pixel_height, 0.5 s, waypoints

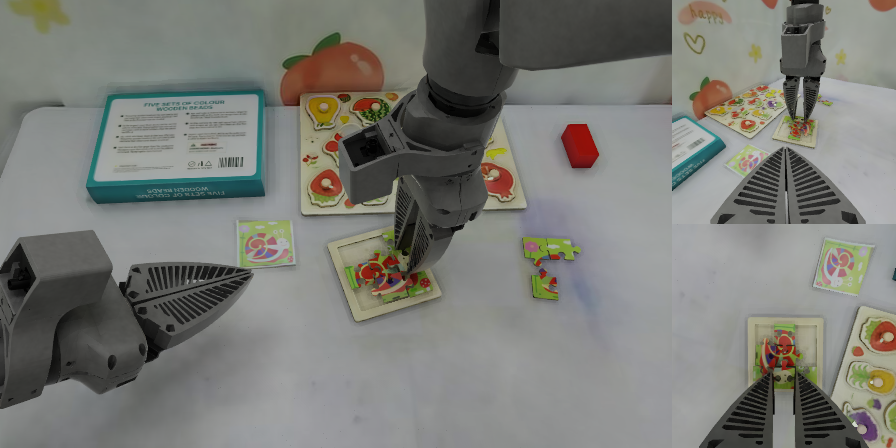R 101 557 319, -2 100 -5, -32 4 95, 26. L -81 485 244, 72 48 51, 58 0 -82, 0. Camera 584, 2 84 54, 100 -3 0

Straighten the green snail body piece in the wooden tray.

R411253026500500500515 L238282099500500500500
